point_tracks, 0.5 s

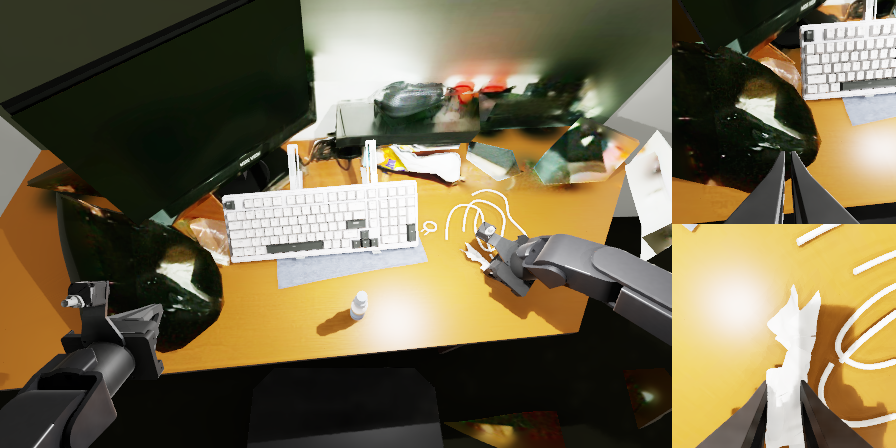R 332 96 635, -14 24 96, 66 -70 27, 23. L -267 130 438, 0 -34 94, 100 -1 -1, 5. Base. Camera 625, 0 -50 -87
0: (536.6, 262.9, 0.520)
1: (486.9, 276.8, 0.629)
2: (497.5, 261.5, 0.641)
10: (90.8, 380.7, 0.326)
11: (162.7, 312.2, 0.438)
12: (145.9, 312.3, 0.438)
base: (0.000, 0.000, 0.000)

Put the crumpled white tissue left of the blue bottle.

0: (542.6, 265.0, 0.503)
1: (492.2, 280.7, 0.612)
2: (501.4, 266.7, 0.623)
10: (90.7, 380.7, 0.326)
11: (162.7, 312.3, 0.438)
12: (145.8, 312.3, 0.438)
